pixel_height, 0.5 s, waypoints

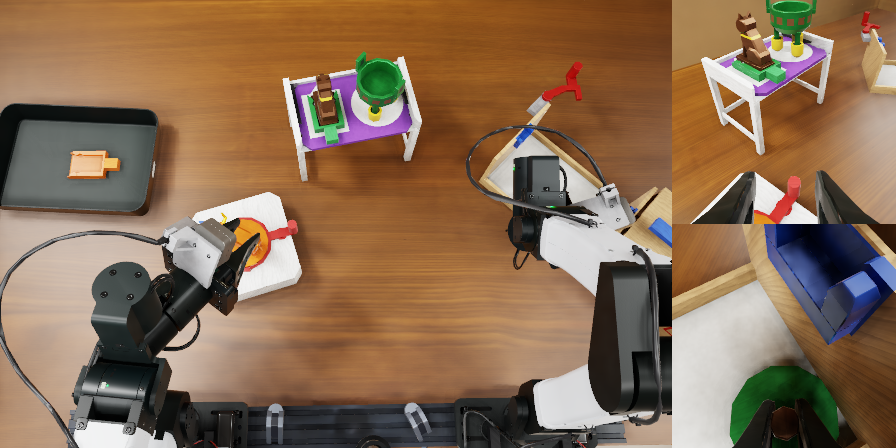R 388 865 264, 69 70 20, 27 0 -96, 13. L -121 703 209, 57 30 77, 80 1 -60, 31. Camera 903, 0 95 30, 100 0 0

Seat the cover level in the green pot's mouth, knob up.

R587222066502500501488 L243235200500500500499
